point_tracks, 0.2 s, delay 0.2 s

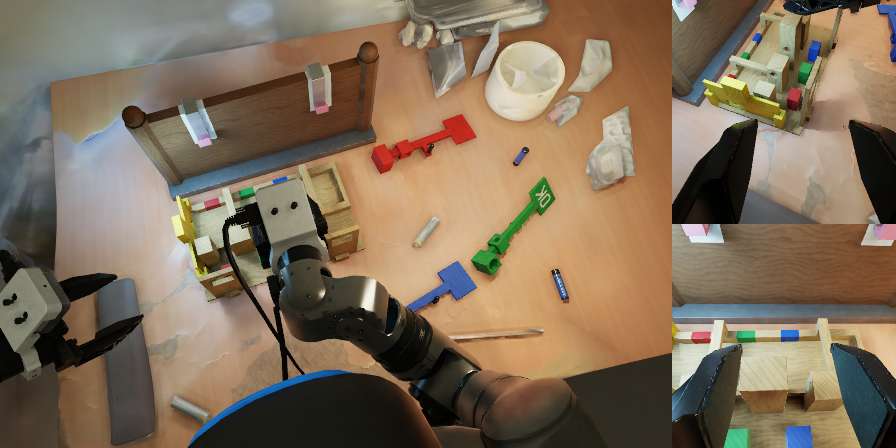R -67 -23 619, -27 -62 74, 95 -30 10, 49. L -230 81 534, 66 -32 68, 63 72 -28, 52. Camera 687, 0 -34 -94
0: (303.1, 272.7, 0.531)
1: (254.5, 213.4, 0.616)
2: (308.0, 197.0, 0.622)
10: (-8.1, 356.7, 0.452)
11: (137.0, 327.1, 0.524)
12: (102.4, 275.3, 0.544)

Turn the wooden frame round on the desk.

0: (297.6, 280.7, 0.529)
1: (248.5, 222.5, 0.615)
2: (302.9, 204.9, 0.622)
10: (-8.0, 356.7, 0.452)
11: (137.2, 327.3, 0.524)
12: (102.4, 275.2, 0.544)
